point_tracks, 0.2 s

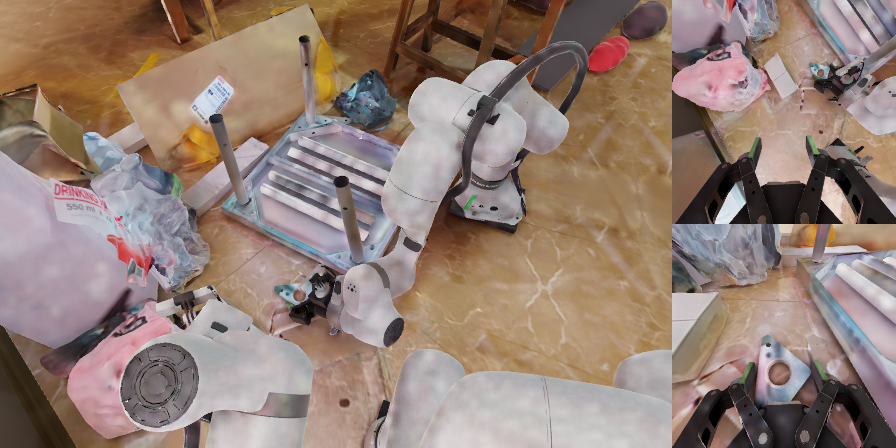R -103 186 1091, -67 -13 73, 60 -67 43, 86. L -190 238 663, -12 30 95, 91 -34 22, 68. Camera 1024, 0 -54 -84
0: (327.0, 303.4, 1.003)
1: (286.0, 305.8, 1.068)
2: (310.7, 277.5, 1.114)
10: (209.1, 369.6, 0.549)
11: (248.0, 354.8, 0.673)
12: (196.5, 377.1, 0.654)

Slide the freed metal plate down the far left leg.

0: (326.7, 303.6, 1.006)
1: (285.9, 306.2, 1.071)
2: (310.4, 277.8, 1.117)
10: (208.9, 369.8, 0.549)
11: (248.1, 354.9, 0.673)
12: (196.2, 377.3, 0.653)
